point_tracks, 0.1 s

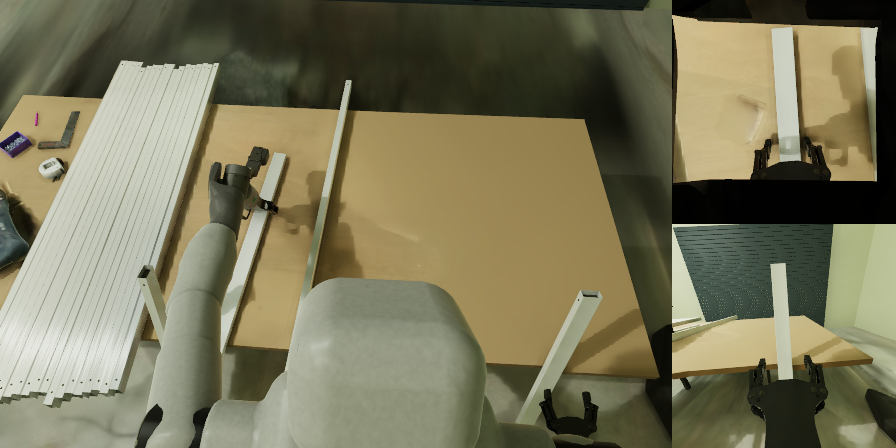R 479 356 979, 7 -89 44, 100 6 -4, 71. L -204 -41 1285, 7 17 98, 98 15 -10, 61. Camera 1072, 0 -55 -84
0: (576.3, 460.6, 0.926)
1: (544.9, 394.4, 0.981)
2: (589.6, 397.5, 0.977)
10: (249.8, 199.2, 1.167)
11: (275.4, 211.3, 1.281)
12: (246.4, 206.8, 1.289)

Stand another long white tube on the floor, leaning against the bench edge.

0: (576.3, 460.6, 0.926)
1: (544.5, 394.4, 0.981)
2: (589.9, 397.5, 0.977)
10: (249.8, 199.3, 1.167)
11: (273.9, 211.1, 1.281)
12: (247.9, 207.0, 1.288)
